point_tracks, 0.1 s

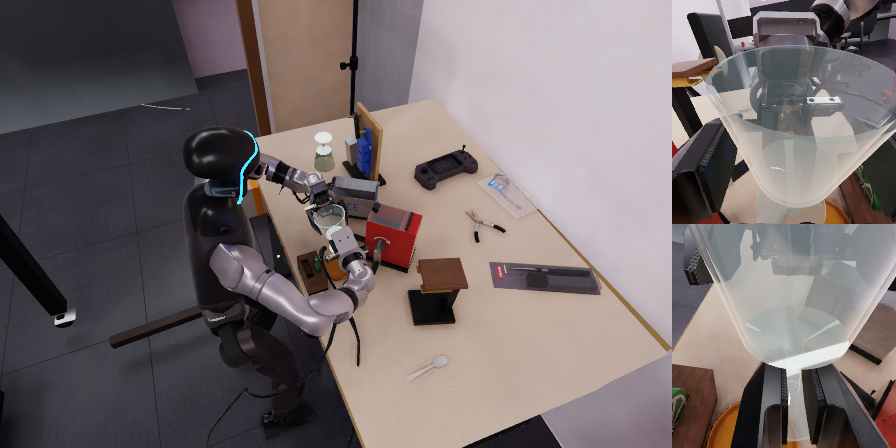R 3 38 1079, -35 -53 77, 90 -43 12, 11. L -7 5 1040, 32 71 -63, -93 37 -5, 68. Camera 965, 0 -64 -77
0: (354.8, 265.9, 0.987)
1: (332.1, 240.9, 1.077)
2: (342.5, 235.9, 1.081)
10: (319.4, 194.9, 1.116)
11: (317.0, 232.4, 1.038)
12: (349.1, 219.7, 1.043)

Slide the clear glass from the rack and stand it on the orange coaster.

0: (354.8, 265.8, 0.986)
1: (328.3, 242.7, 1.076)
2: (346.4, 233.9, 1.082)
10: (319.4, 194.8, 1.116)
11: (324.4, 229.5, 1.039)
12: (341.8, 222.6, 1.042)
